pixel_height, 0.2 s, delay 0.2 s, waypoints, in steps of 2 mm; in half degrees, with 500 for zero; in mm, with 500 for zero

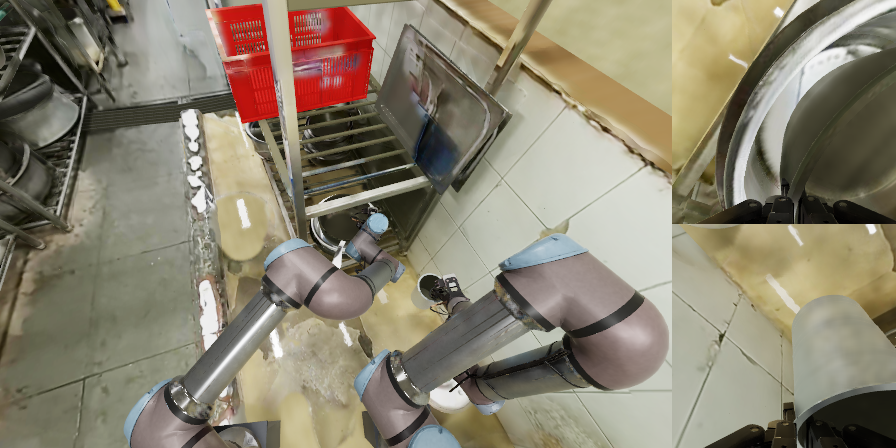R 449 967 322, 15 79 59, -96 -1 27, 8. L 193 1096 639, 2 92 40, -81 -22 54, 4. Camera 1432, 4 85 53, 100 -4 0

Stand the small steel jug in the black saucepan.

R445291233500501501492 L365236151500500500496
